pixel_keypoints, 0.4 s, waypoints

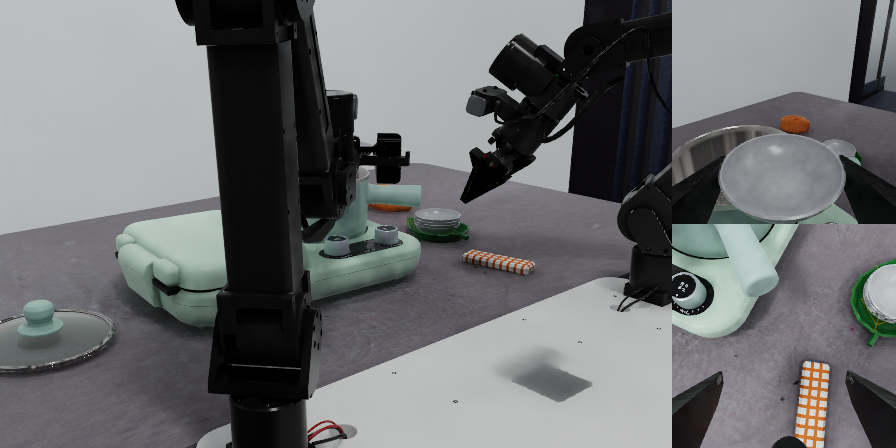R 204 -50 1044, -50 71 50, 48 -26 84, 87. L 10 -95 952, 12 -26 96, 99 3 -12, 78. Camera 361, 0 -96 -27

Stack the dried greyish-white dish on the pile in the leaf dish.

R609201438572344410580326432 L496416500540392501476390499
